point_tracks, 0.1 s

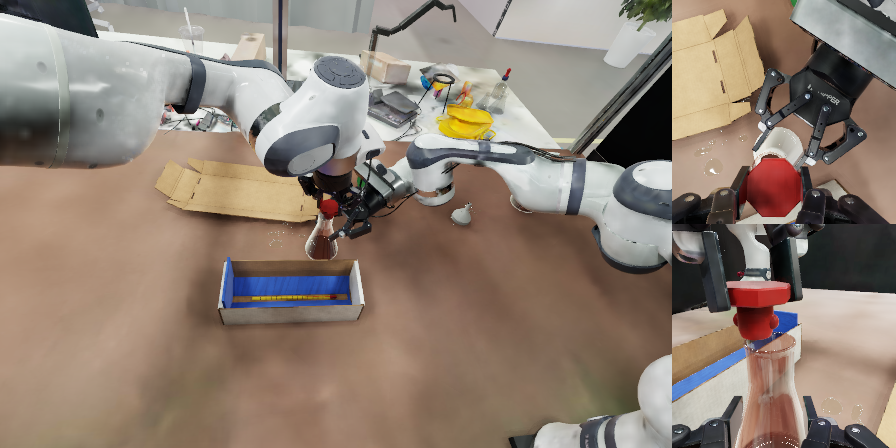R -25 14 816, -81 54 -25, -59 -66 46, 52. L -13 -40 738, -5 45 89, 94 32 -11, 44. Camera 717, 13 -63 -76
0: (363.9, 204.3, 0.846)
1: (334.2, 239.8, 0.800)
2: (317.6, 220.2, 0.833)
10: (332.5, 174.6, 0.631)
11: (343.8, 210.5, 0.735)
12: (316.9, 201.4, 0.742)

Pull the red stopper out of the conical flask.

0: (363.8, 203.4, 0.849)
1: (329.4, 233.1, 0.813)
2: (322.0, 224.4, 0.828)
10: (331.8, 170.4, 0.627)
11: (335.0, 203.3, 0.734)
12: (324.7, 199.7, 0.737)
